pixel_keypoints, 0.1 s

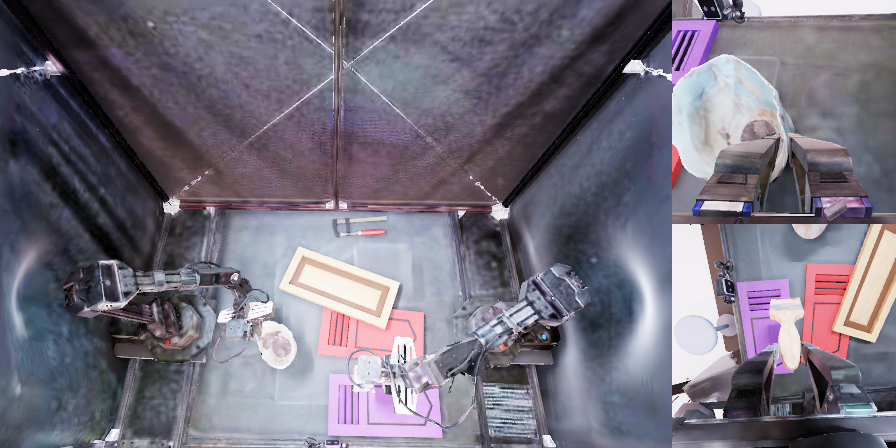R 118 356 901, -32 39 86, 6 -90 42, 27. L -226 325 1106, 21 87 44, -98 20 7, 5. Camera 1241, 1 -43 -90

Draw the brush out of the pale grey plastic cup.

R563695508537719502536695498 L409620500419670500425667500
